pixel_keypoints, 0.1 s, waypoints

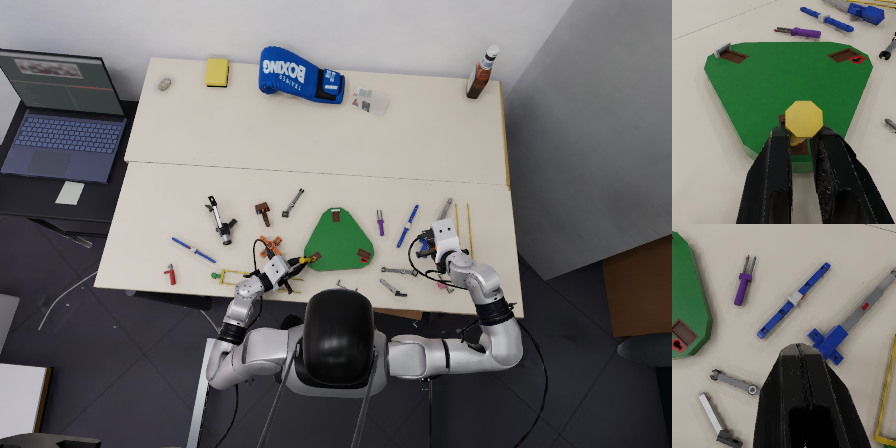R 235 44 963, -20 -34 92, 96 -25 12, 0. L -88 102 1045, 80 -40 45, 56 78 -28, 10. Camera 1079, 1 -33 -94

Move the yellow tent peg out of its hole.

R618557498590527498598524498 L428587498469560499465550496
